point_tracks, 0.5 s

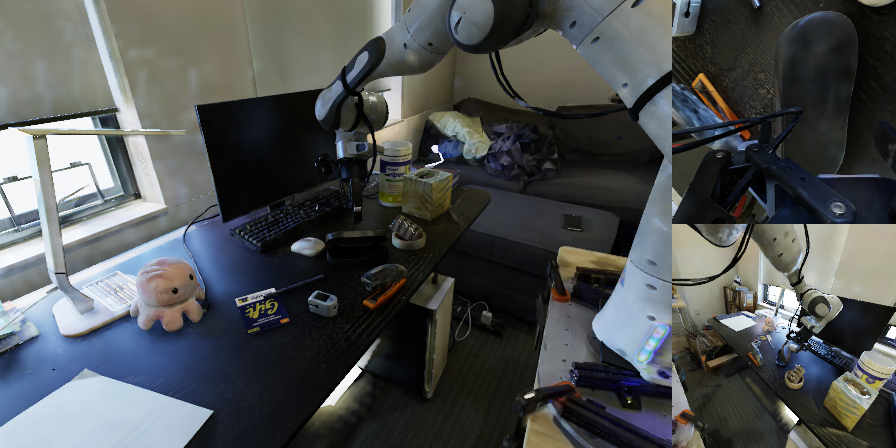R 57 -3 948, 6 100 -7, 2 7 100, 82. Camera 506, -5 -90 -44
0: (354.6, 178.4, 0.957)
1: (358.2, 221.4, 0.898)
2: (356.5, 224.2, 0.999)

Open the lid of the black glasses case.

0: (353.7, 178.5, 0.959)
1: (357.2, 221.4, 0.900)
2: (355.7, 224.2, 1.002)
